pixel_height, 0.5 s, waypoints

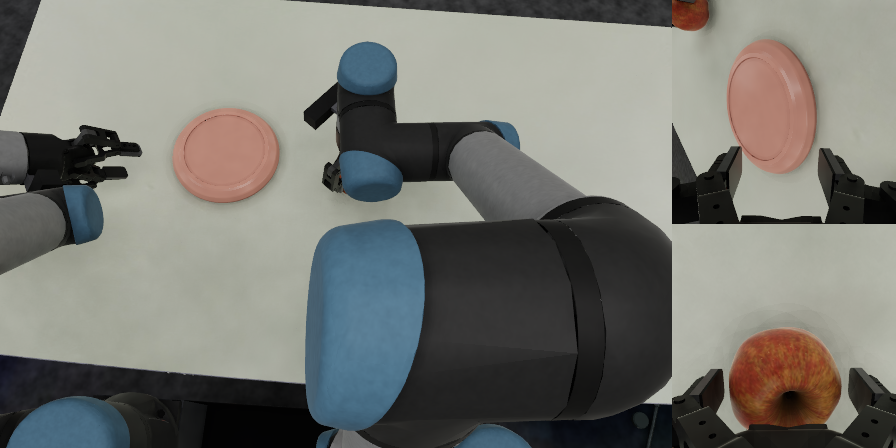R 50 843 430, 0 100 0, 68 0 73, 85. L -333 776 409, 67 67 33, -60 75 -30, 52. Camera 890, 2 93 36, 100 -2 0

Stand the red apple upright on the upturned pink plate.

R355173041499500500501 L124162115500500500501
